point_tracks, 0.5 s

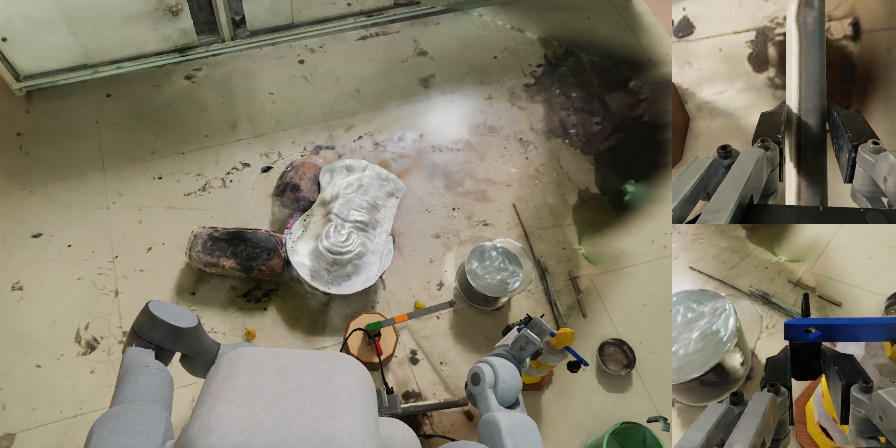R 466 238 1291, 55 -22 81, 71 63 -31, 21. L 129 454 1322, 49 33 81, 14 89 -44, 26. Camera 1476, 2 -45 -89
0: (519.5, 345.2, 1.194)
1: (526.6, 319.1, 1.297)
2: (540.7, 331.0, 1.285)
10: (367.5, 409.6, 1.225)
11: (391.0, 422.1, 1.312)
12: (387.7, 402.5, 1.332)

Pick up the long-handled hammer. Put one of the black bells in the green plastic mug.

0: (497.2, 339.1, 1.198)
1: (509.6, 316.5, 1.297)
2: (516.5, 322.3, 1.291)
10: (369.6, 415.8, 1.194)
11: (400.5, 417.6, 1.279)
12: (400.6, 408.6, 1.284)
